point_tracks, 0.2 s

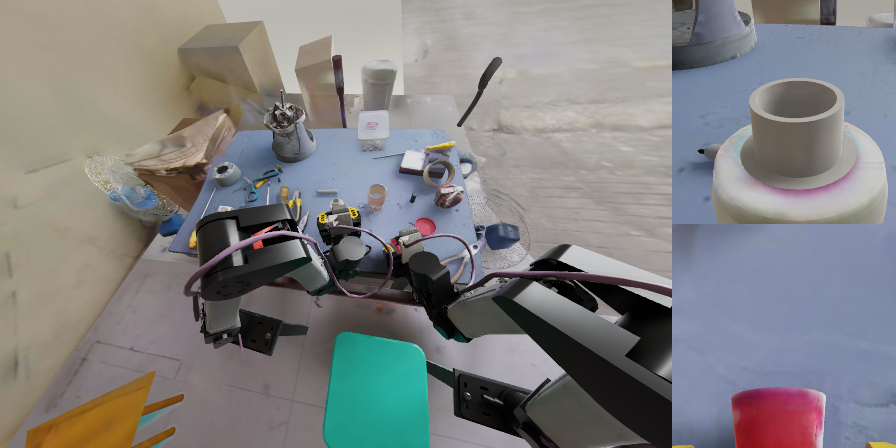R 180 65 579, -16 -51 84, 96 -28 1, 47. L 5 -32 582, -12 -83 55, 99 -16 -3, 65. Camera 568, -12 -48 -87
0: (418.6, 276.3, 0.478)
1: (386.8, 249.2, 0.578)
2: (408.5, 242.9, 0.579)
10: (343.4, 249.8, 0.515)
11: (352.2, 210.8, 0.580)
12: (323.5, 215.5, 0.583)

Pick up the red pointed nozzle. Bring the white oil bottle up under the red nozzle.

0: (418.1, 274.1, 0.479)
1: (385.9, 247.4, 0.578)
2: (407.3, 241.0, 0.580)
10: (343.5, 248.6, 0.516)
11: (353.1, 209.9, 0.580)
12: (324.9, 214.1, 0.584)
